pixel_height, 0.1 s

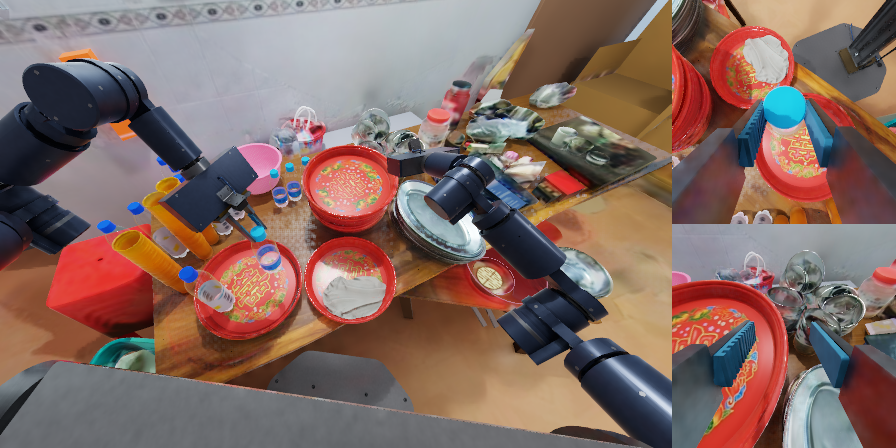R 196 430 589, -21 50 84, 97 -2 26, 45. L -176 407 292, 44 87 -20, -46 3 -89, 30. Base. Head 7 53. Camera 715, 0 79 61, 100 0 0

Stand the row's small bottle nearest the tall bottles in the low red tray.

R400157285500500500499 L253236310500506501470 B500500500 E500500
